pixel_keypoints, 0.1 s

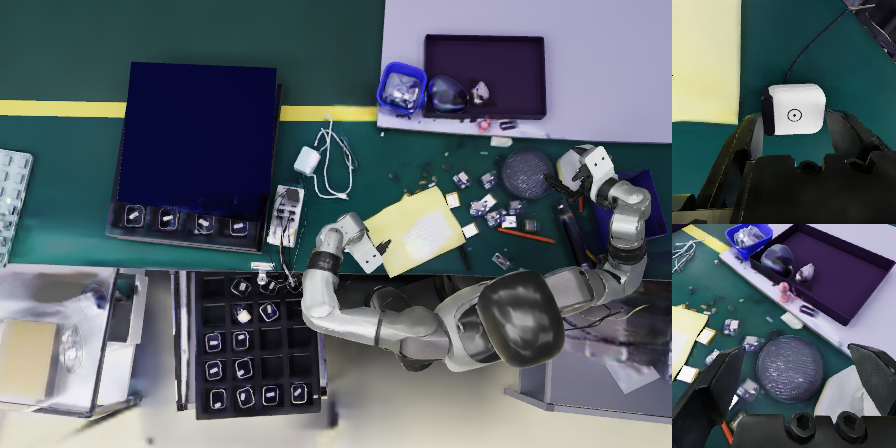R 467 -125 1275, -53 -49 69, 77 -63 13, 81. L 30 34 1389, 0 17 99, -80 59 -10, 46. Camera 1400, 0 -16 -99

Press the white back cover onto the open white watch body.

R772450500 L514510500500539500527508501
